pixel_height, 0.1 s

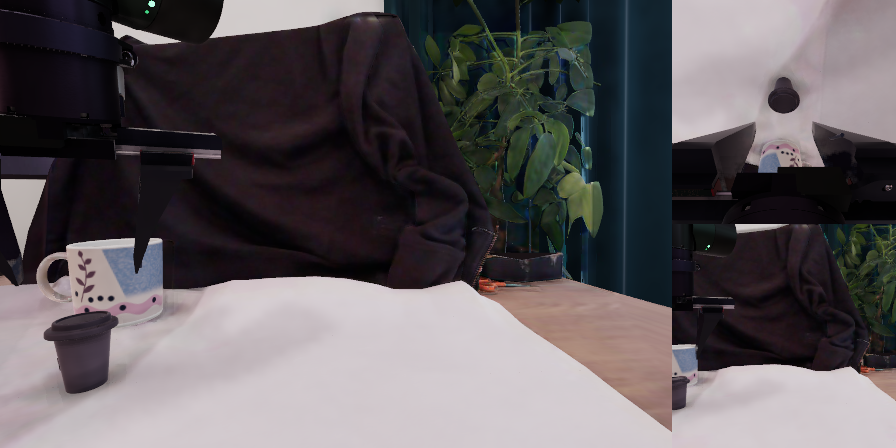R -162 25 209, -12 95 27, -88 2 -48, 58. Camera 105, 0 2 100, 100 2 0

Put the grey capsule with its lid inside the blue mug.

R079285066488495497501
